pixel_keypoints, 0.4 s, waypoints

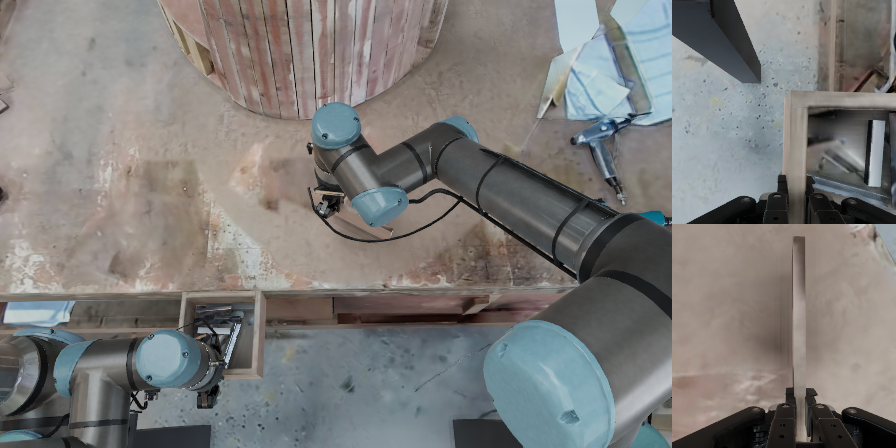R 1 -42 1017, 0 35 94, -49 82 -31, 10. L -231 290 941, 0 35 94, -2 -93 35, 14. Camera 1003, 0 -37 -93

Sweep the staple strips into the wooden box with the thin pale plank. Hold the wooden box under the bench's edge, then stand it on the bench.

R500440515502470512498481515 L361680433378682439378699444
